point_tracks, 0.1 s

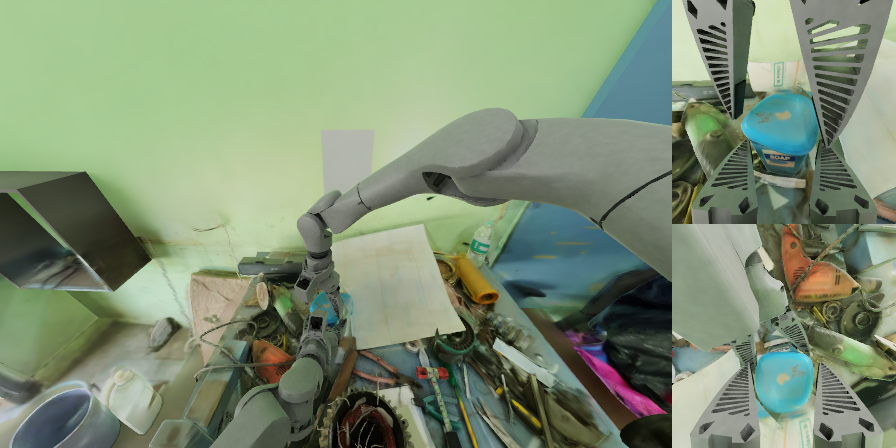R -42 279 669, 2 85 53, -89 -23 39, 113. L -30 331 703, 12 3 99, 99 6 -12, 116. Base. Camera 702, -1 -86 -51
0: (321.3, 283.4, 0.606)
1: (341.4, 316.8, 0.643)
2: (306.5, 301.0, 0.696)
10: (320.3, 337.8, 0.584)
11: (346.8, 322.0, 0.695)
12: (308.0, 317.5, 0.711)
base: (0.000, 0.000, 0.000)

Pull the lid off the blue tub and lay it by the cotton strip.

0: (321.6, 284.1, 0.606)
1: (341.7, 317.8, 0.643)
2: (306.7, 301.7, 0.695)
10: (320.3, 337.6, 0.584)
11: (347.1, 321.9, 0.695)
12: (307.8, 317.3, 0.712)
